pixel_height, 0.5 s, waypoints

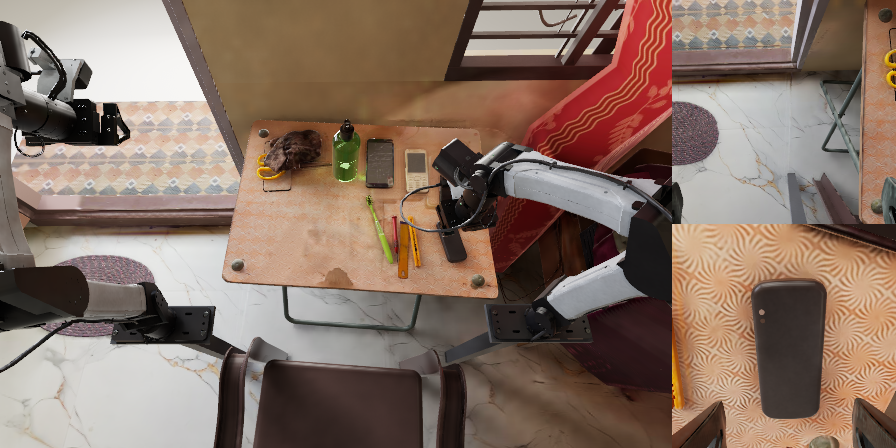R 260 772 346, 1 100 0, 98 -1 18, 61. L -423 530 423, 1 89 45, 100 0 0, 98. Camera 843, -1 91 42, 100 1 0

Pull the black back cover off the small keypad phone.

R452240020499499499499
